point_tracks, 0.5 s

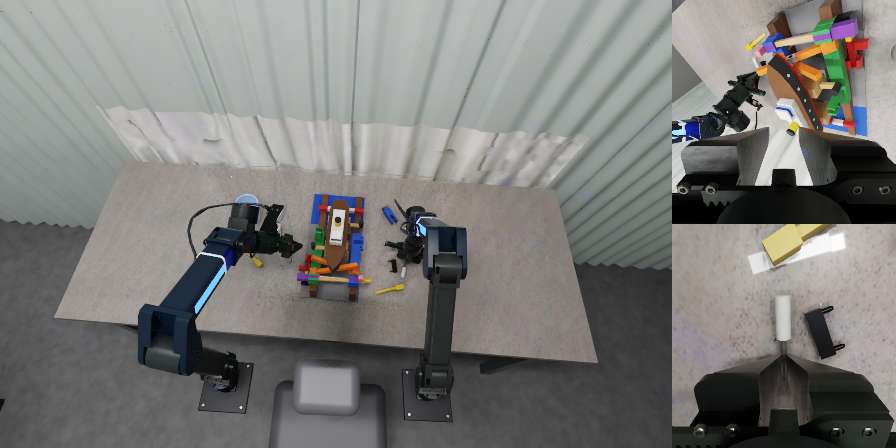R 241 130 1244, -4 55 83, -95 -29 14, 5. L -111 59 986, 66 10 74, -73 -13 67, 30. Camera 1173, 0 -47 -88
0: (413.8, 244.2, 1.144)
1: (409.6, 262.9, 1.242)
2: (402.5, 260.7, 1.246)
10: (259.1, 242.9, 0.897)
11: (289.3, 244.0, 1.002)
12: (301.4, 247.1, 0.969)

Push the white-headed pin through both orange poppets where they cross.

0: (413.8, 244.3, 1.144)
1: (408.9, 262.7, 1.242)
2: (403.2, 260.9, 1.245)
10: (273.7, 240.8, 0.919)
11: (308.2, 245.8, 1.010)
12: (317.8, 249.1, 0.968)
